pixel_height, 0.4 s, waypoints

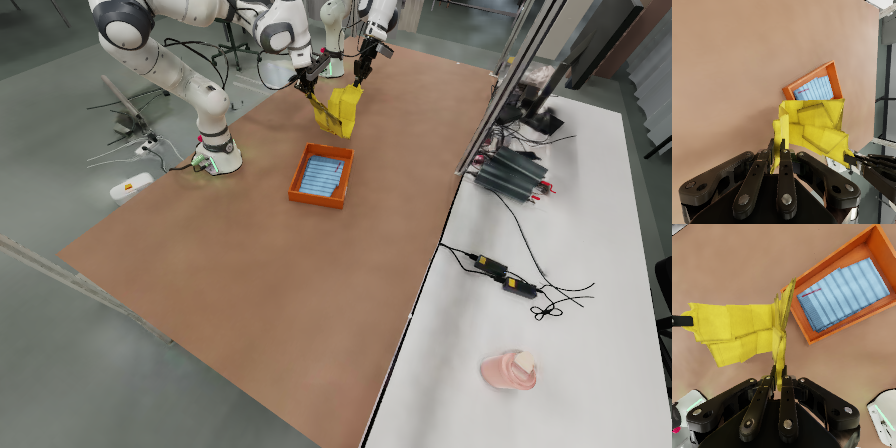R -78 604 1096, 16 97 17, -58 23 -78, 12. L 123 608 1207, -30 87 -39, -55 -49 -67, 12. Camera 877, 4 81 58, 100 -5 0

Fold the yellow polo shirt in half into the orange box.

R308109288503459499488 L350090285487461509488
